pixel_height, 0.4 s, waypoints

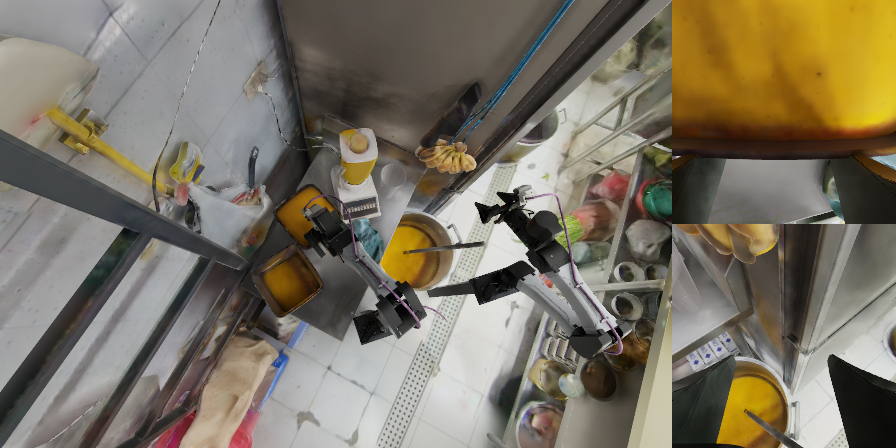R 501 943 341, -40 25 88, 91 0 41, 83. L -31 1066 233, -29 89 35, 76 -1 65, 87. Camera 1156, -1 96 26, 100 1 0

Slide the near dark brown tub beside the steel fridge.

R489199213500500500501 L322231103505499505501
